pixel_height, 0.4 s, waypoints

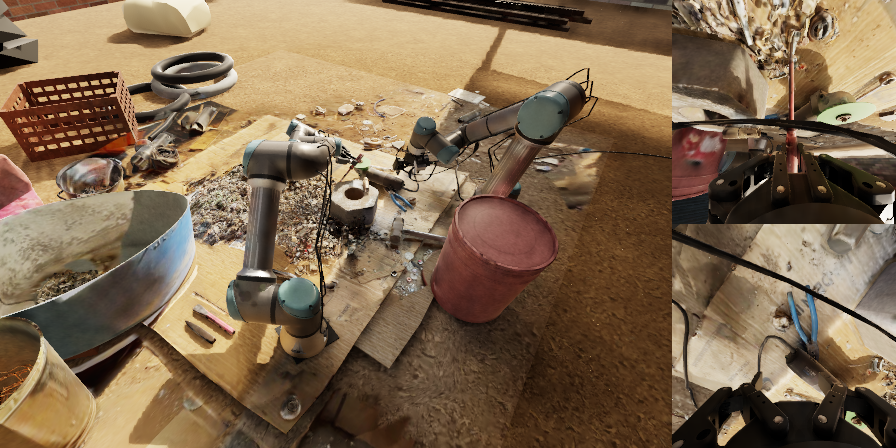R 318 928 1336, -5 93 36, -99 1 -16, 88. L 83 890 1369, 87 48 -8, 8 1 100, 20. Camera 1042, 0 68 73, 100 0 0

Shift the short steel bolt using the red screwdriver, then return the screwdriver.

R407173113500500501500 L356160154500500500480
